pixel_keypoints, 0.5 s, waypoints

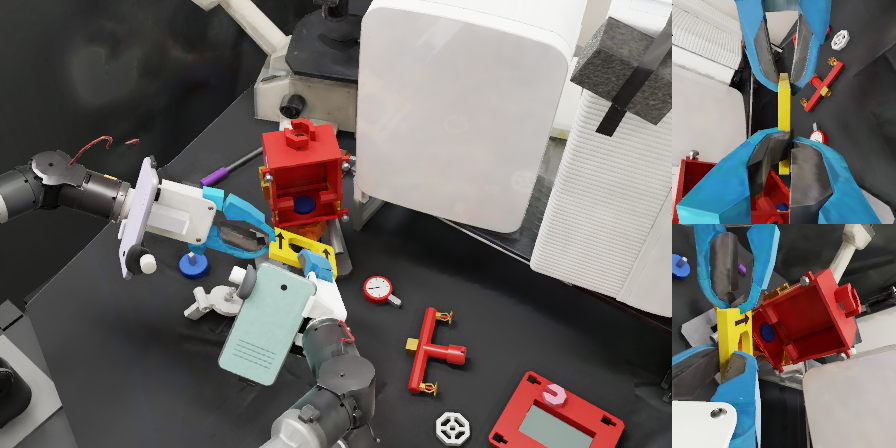R -47 57 1116, -23 -47 85, 38 -85 -36, 10. L -94 21 1147, 92 33 23, -39 84 37, 7. Camera 1119, 0 -63 -78

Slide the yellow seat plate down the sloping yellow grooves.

R485633500466569499471551501 L355479500428541503441501496
